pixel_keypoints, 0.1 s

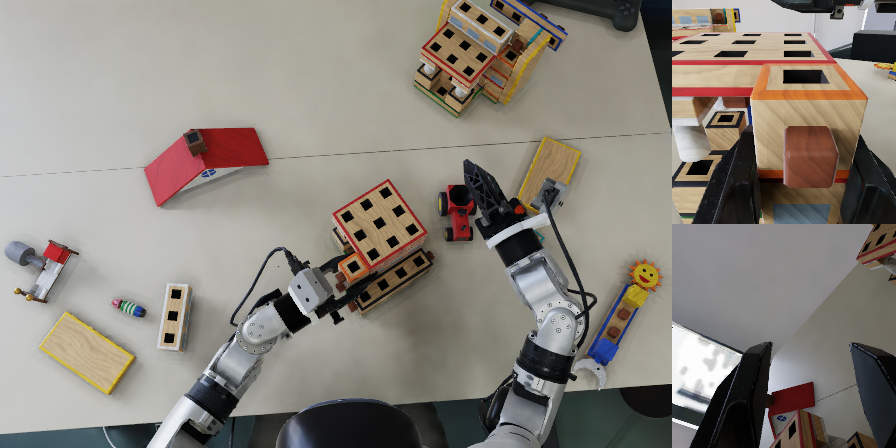R 183 -72 840, -43 -86 27, 44 6 90, 45. L 39 60 892, 84 -52 15, 54 80 -25, 31. Camera 950, 0 -31 -95

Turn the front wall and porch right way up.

R682537500632415503643424498 L458631502537579505522546501
